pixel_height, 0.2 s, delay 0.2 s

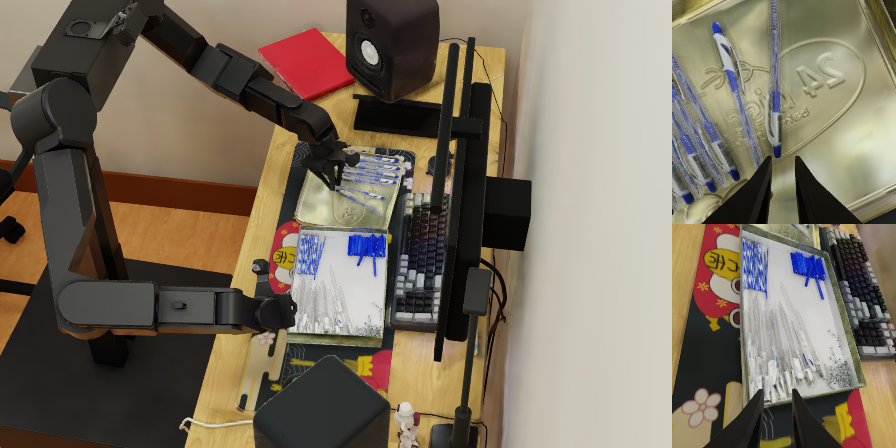R -95 1623 1258, 42 65 64, 90 -41 -18, 21. L -5 1697 1685, 27 94 -21, -62 0 -79, 18. Camera 1726, 0 74 68, 100 0 0

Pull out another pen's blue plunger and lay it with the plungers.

R289308103500500500501 L334188015500498500501
